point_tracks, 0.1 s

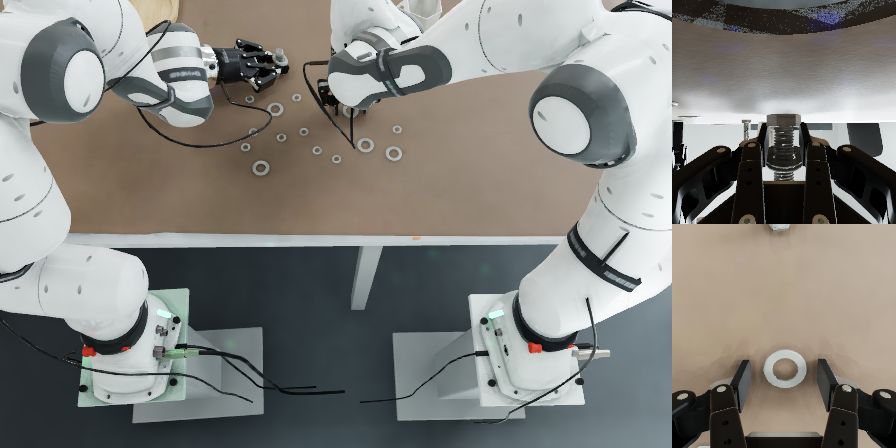R 31 -252 1156, -2 38 93, 100 -7 4, 58. L -125 -360 1183, 82 -20 54, -42 -85 32, 31. Camera 985, 2 -37 -93
0: (352.6, 74.5, 1.045)
1: (332.5, 110.4, 1.154)
2: (367.8, 108.4, 1.158)
10: (231.3, 66.0, 1.118)
11: (276.4, 55.8, 1.191)
12: (285.0, 72.7, 1.175)

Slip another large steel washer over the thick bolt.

0: (353.0, 74.9, 1.045)
1: (341.9, 110.1, 1.155)
2: (359.2, 109.2, 1.157)
10: (232.2, 68.2, 1.123)
11: (279.6, 63.6, 1.192)
12: (283.0, 70.2, 1.185)
